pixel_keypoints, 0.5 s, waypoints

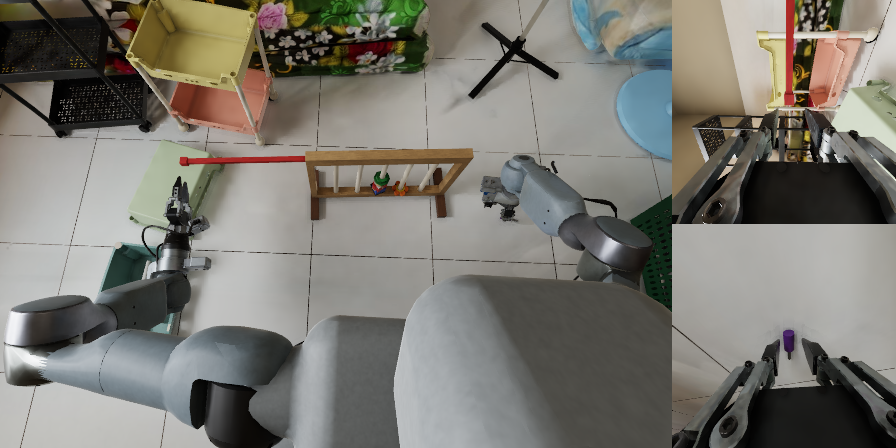R 578 -29 1237, 29 35 89, 27 -92 27, 33. L -418 -111 984, -3 -96 28, 1 28 96, 36. Camera 1201, 0 -28 -96

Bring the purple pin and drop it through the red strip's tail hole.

R672468506667493509668486502 L343502500351444496344434504
